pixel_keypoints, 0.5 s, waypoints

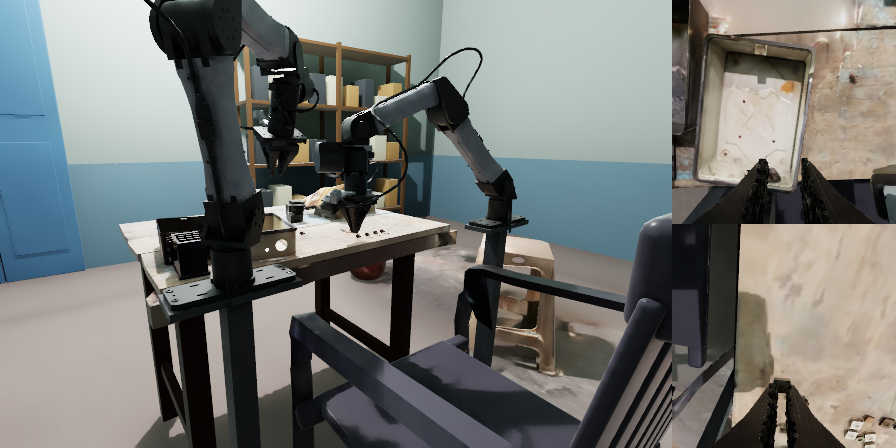R 49 10 883, 0 97 23, -71 -16 68, 8. L -137 -122 788, -21 84 50, 84 -11 53, 22. Camera 245, 0 -97 -23

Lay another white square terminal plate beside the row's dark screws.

R520447510522517512516516506 L447342500448420498433421503
